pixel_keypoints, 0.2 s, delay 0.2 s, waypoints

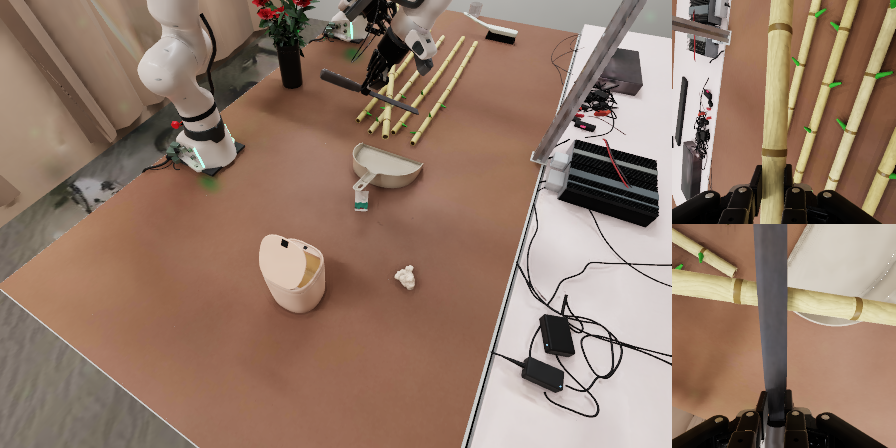R 85 -388 949, -46 46 76, 4 86 -50, 17. L 207 -674 1177, 69 60 40, -67 34 66, 21. Camera 770, -3 -61 -79

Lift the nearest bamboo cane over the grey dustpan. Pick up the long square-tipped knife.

R549271467524320466525328475 L536175500555221494560215506
